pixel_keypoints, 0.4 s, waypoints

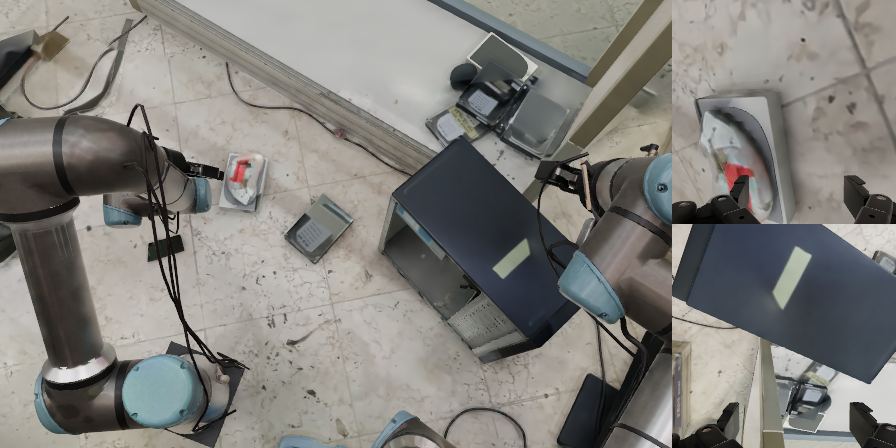R 362 -56 917, 1 -7 100, -93 -37 -1, 87. L -314 -122 1491, 51 9 85, -85 -11 52, 78. Camera 1436, 0 -30 -96

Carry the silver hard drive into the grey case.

R655353625663390610606353609 L339414500362425499388429501
